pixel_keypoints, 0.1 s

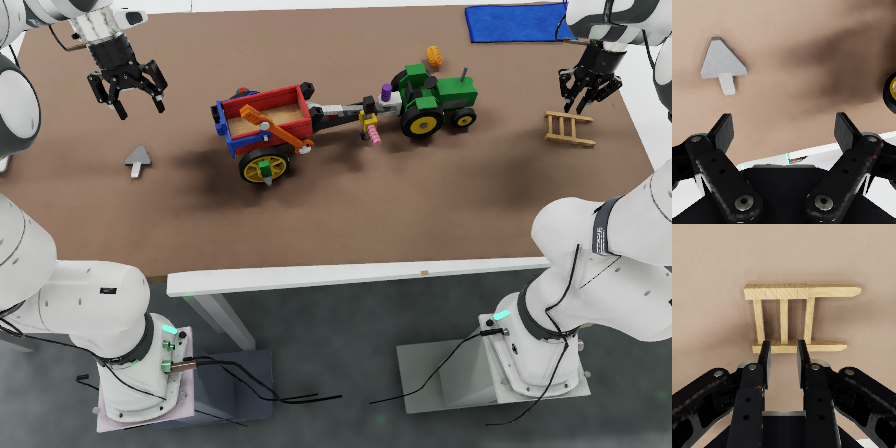R 558 -274 1075, -3 60 80, 98 16 -8, 25. L -413 -233 982, 20 77 61, 98 -12 -17, 86. Camera 914, 0 -44 -90

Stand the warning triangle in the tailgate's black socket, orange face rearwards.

R761259500724324500747328500 L265276497315350513266356507
